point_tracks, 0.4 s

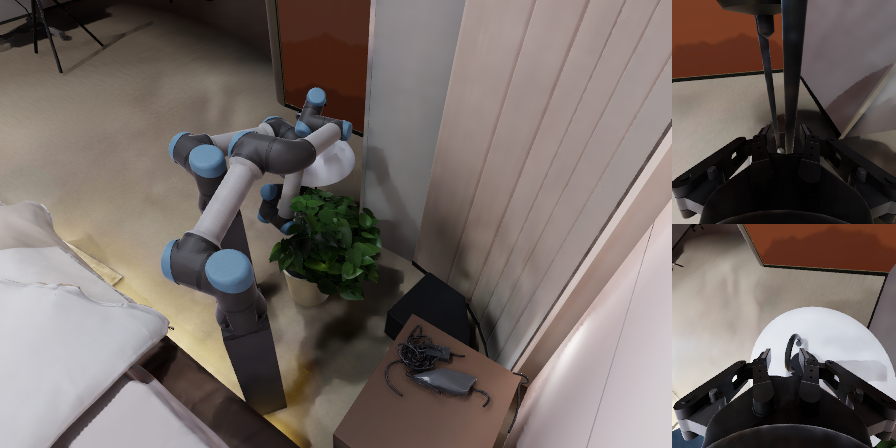R -124 -451 1970, -17 18 97, 94 31 11, 44. L -141 -172 2203, 61 -8 79, 70 52 -49, 44. Camera 1660, 0 -70 -72
0: (312.0, 114.9, 1.854)
1: (302.4, 123.7, 1.967)
2: (315.6, 128.4, 1.974)
10: (292.6, 191.1, 2.109)
11: (312.9, 193.6, 2.188)
12: (304.6, 187.7, 2.219)

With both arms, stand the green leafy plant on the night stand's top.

0: (313.3, 109.9, 1.809)
1: (303.5, 119.2, 1.922)
2: (317.0, 124.0, 1.928)
10: (286.2, 193.4, 2.083)
11: (307.1, 196.0, 2.162)
12: (298.7, 189.9, 2.193)
